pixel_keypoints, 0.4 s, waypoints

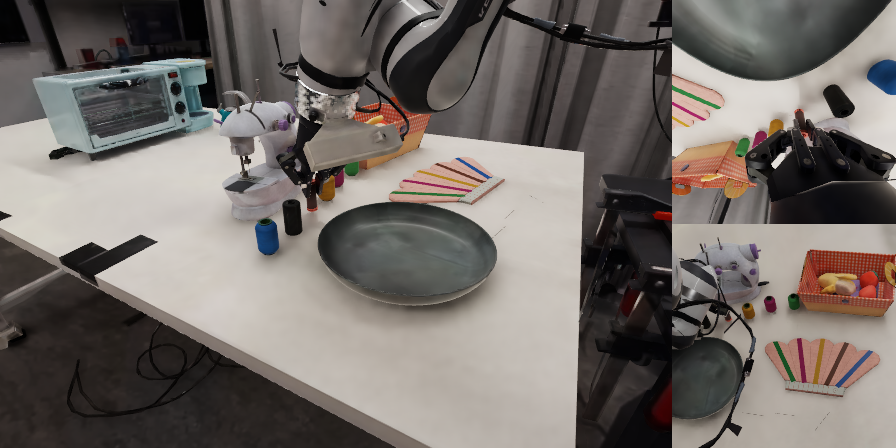R -42 -63 659, -15 61 78, -89 26 -38, 19. Camera 320, -3 -87 -49

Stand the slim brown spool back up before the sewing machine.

R483375508479451502469455513
